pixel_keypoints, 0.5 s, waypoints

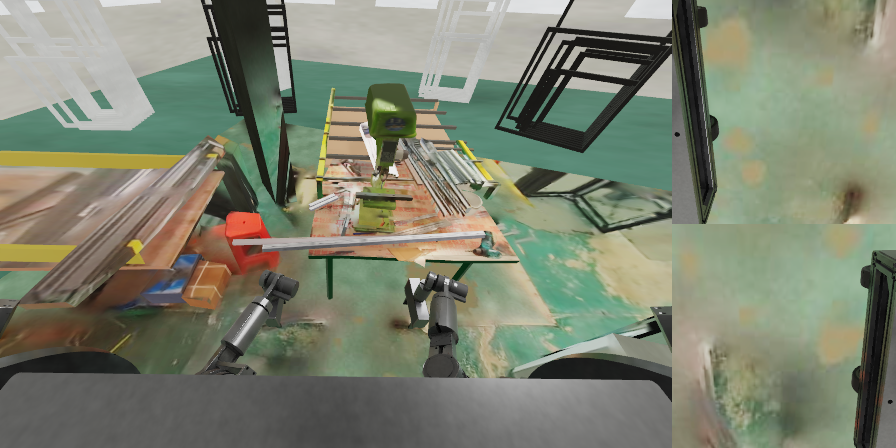R 311 388 981, -1 68 74, -1 74 -68, 96. L -235 384 978, -1 68 74, 1 -74 68, 96. Base. Camera 1094, 1 -68 -73

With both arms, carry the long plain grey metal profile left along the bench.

R579617500569613504575658495 L441616500448614500443655500 B522511502
